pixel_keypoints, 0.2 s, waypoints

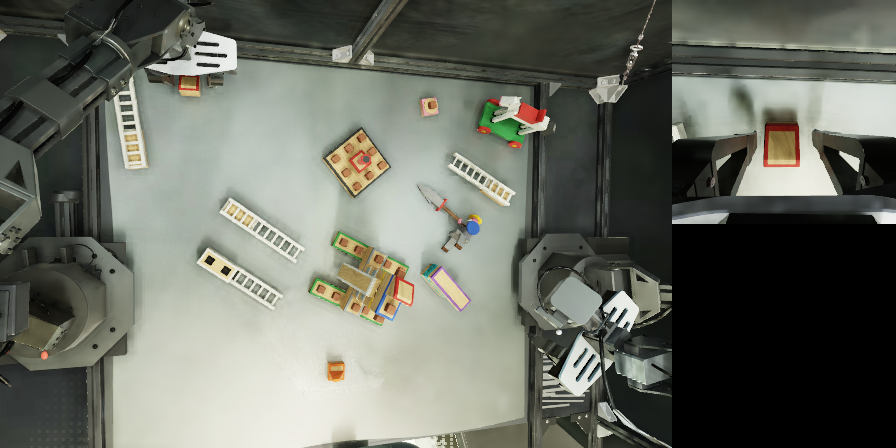R 329 161 615, -26 -2 97, -66 73 -16, 43. L -243 -238 644, -23 -5 97, 97 -4 22, 50. Camera 711, 24 3 -97

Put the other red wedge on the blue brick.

R777690500717626500692675499 L342251506374294504334291505
